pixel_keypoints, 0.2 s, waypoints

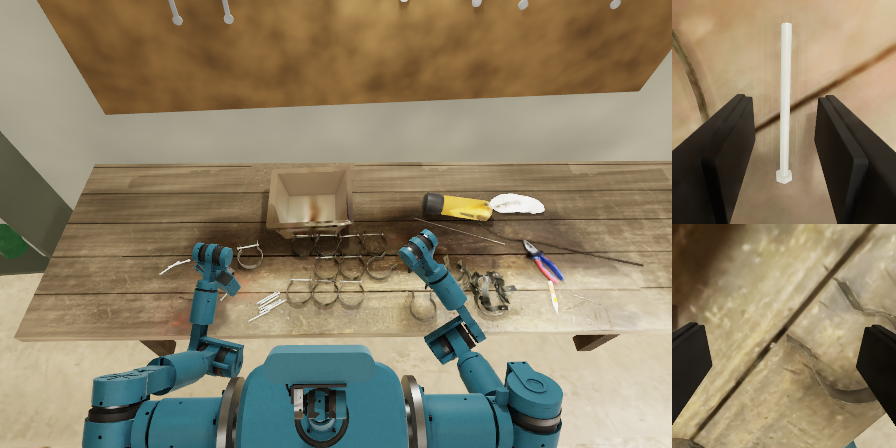R 291 188 1345, 10 49 87, 63 64 -43, 72. L -392 235 1387, 3 51 86, 85 44 -29, 28. Camera 1303, 1 -57 -82

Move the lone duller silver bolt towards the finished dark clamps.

R586560500574568498591592502 L382578500398603499386591501
